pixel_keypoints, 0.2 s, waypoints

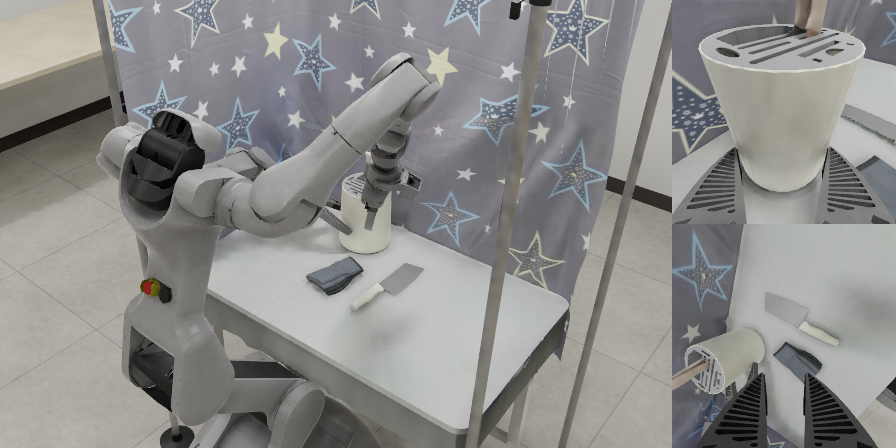R 92 -17 1924, -9 52 85, -28 81 -52, 50. L 30 -13 2257, 78 47 41, 9 56 -82, 113. Camera 1345, 0 -83 -56

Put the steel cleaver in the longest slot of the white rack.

R543463505538484506535520503 L479465500512511502508477498
